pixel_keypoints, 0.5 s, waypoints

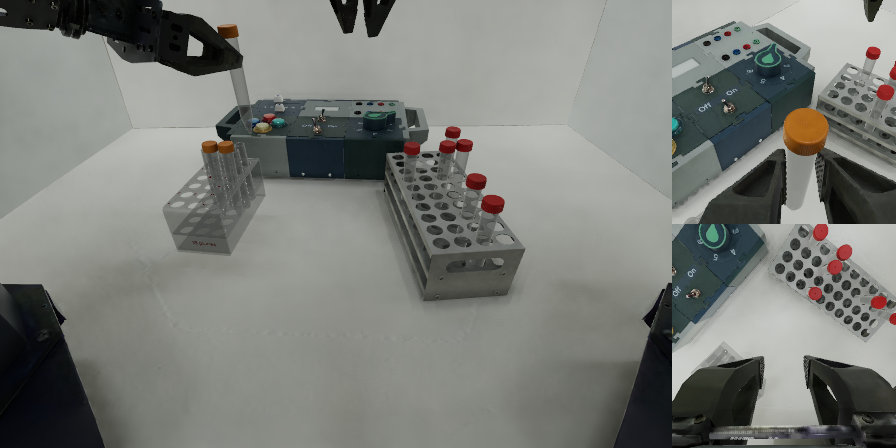R 25 -219 375, 2 80 59, 63 45 -63, 33. L -121 -181 378, 70 -4 71, 65 44 -62, 15. Camera 313, -2 -80 -60

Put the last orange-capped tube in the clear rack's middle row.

R639114699603264653636273671 L194215620330271597325267571
